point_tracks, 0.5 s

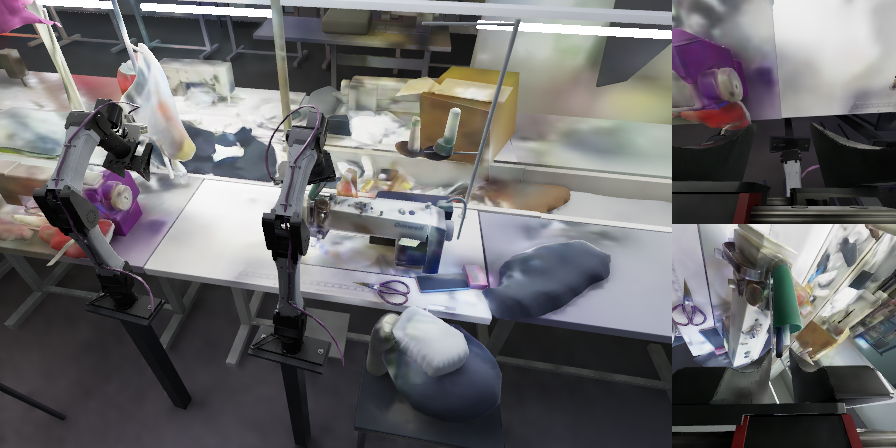R -18 -146 1187, 8 30 95, -25 -92 31, 26. L -642 -159 1252, 11 32 94, 97 16 -17, 87. Camera 1044, 0 -74 -67
0: (326.1, 157.8, 1.073)
1: (332.1, 182.8, 1.180)
2: (328.4, 169.3, 1.194)
10: (111.0, 156.3, 1.140)
11: (150.5, 176.7, 1.243)
12: (120.9, 172.2, 1.262)

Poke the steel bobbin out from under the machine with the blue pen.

0: (324.0, 159.2, 1.066)
1: (330.5, 182.7, 1.174)
2: (327.2, 170.1, 1.187)
